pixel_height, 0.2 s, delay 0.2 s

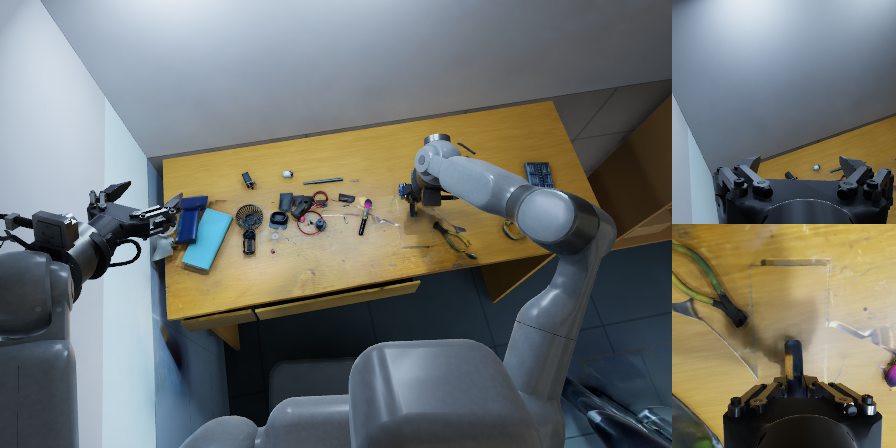R 226 1189 586, 0 98 18, -100 1 -5, 18. L -289 687 358, 18 58 80, 97 1 -23, 89. Camera 1222, 1 92 40, 100 -1 0

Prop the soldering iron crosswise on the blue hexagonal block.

R413201031500500501518
